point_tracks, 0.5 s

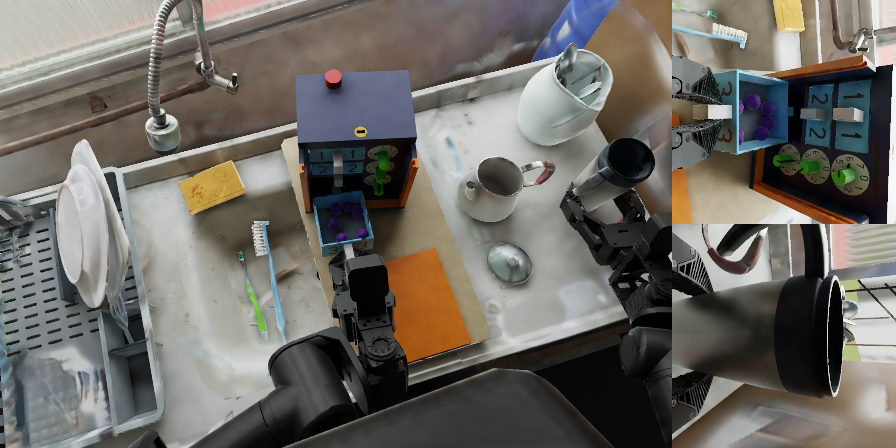R 467 -76 906, -8 -78 62, 100 -8 3, 66. L 23 53 810, -14 -52 84, 98 -16 6, 14. Camera 874, 0 -35 -94
0: (616.2, 234.4, 0.832)
1: (565.4, 184.4, 0.905)
2: (611.3, 181.0, 0.907)
10: (363.3, 303.9, 0.709)
11: (359.8, 254.5, 0.811)
12: (339.5, 257.9, 0.809)

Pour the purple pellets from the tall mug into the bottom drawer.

0: (609.7, 232.9, 0.850)
1: (565.9, 183.2, 0.922)
2: (600.3, 180.6, 0.924)
10: (363.4, 304.0, 0.709)
11: (355.7, 255.3, 0.811)
12: (343.8, 257.3, 0.810)
